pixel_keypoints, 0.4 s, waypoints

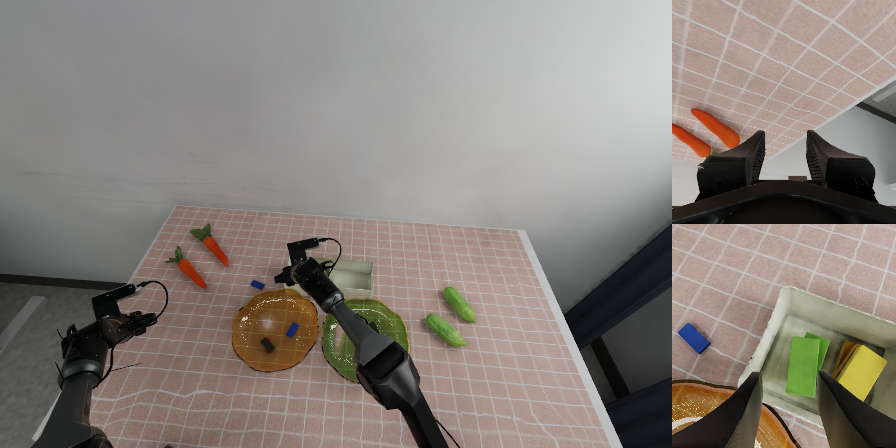R -116 146 950, -23 14 96, 94 -22 26, 36. L -509 252 788, -27 18 95, -90 31 -32, 36. Camera 903, 3 -68 -73

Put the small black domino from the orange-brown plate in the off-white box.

R440633434432658422446642431 L278661500285658500309644500
